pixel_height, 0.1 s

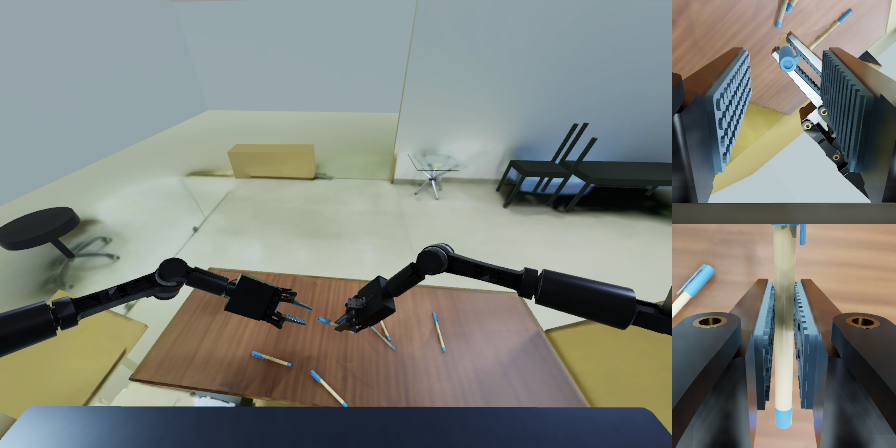R 9 669 343, -57 82 1, 2 0 100, 9. L -97 612 346, 82 57 0, 41 -58 70, 33. Base. Camera 820, 0 63 78, 100 1 0

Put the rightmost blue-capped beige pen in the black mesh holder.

R339325153500499500499 L304314208500500500502 B500500500
